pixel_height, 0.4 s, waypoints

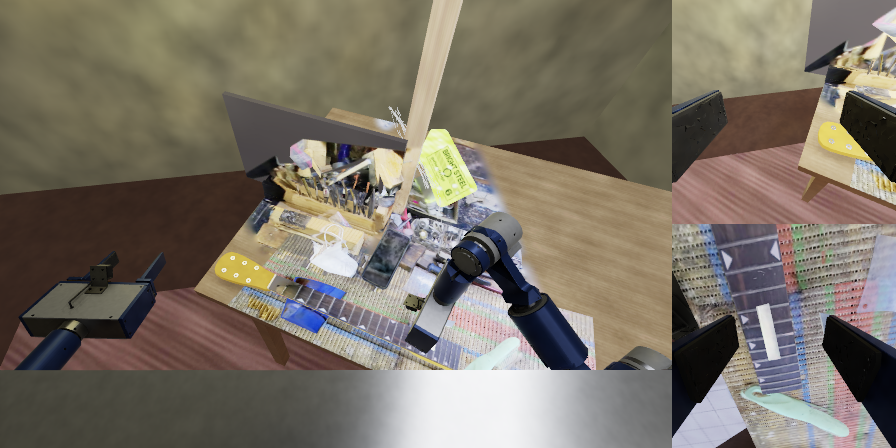R 189 689 243, 0 100 3, 54 -3 84, 66. L -394 551 327, 0 38 92, 100 2 -1, 86. Base. Camera 761, 0 79 61, 100 0 0

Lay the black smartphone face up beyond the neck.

R408299076510564501520 B500500500
